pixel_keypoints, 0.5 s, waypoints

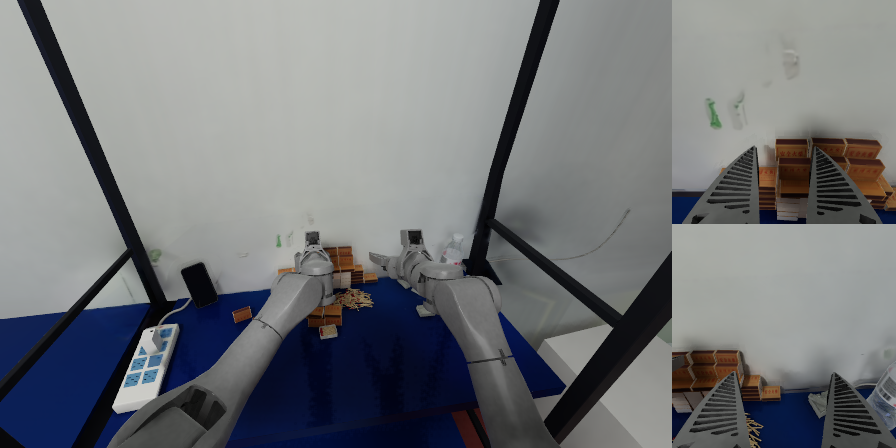R 171 95 832, -8 -6 100, 100 -4 7, 119. L -82 102 898, -14 -5 99, 99 -7 13, 71. Base. Camera 685, 1 -87 -49

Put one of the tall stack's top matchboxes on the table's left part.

R568558500533547500577544500 L478555510491543509461547508 B500500500
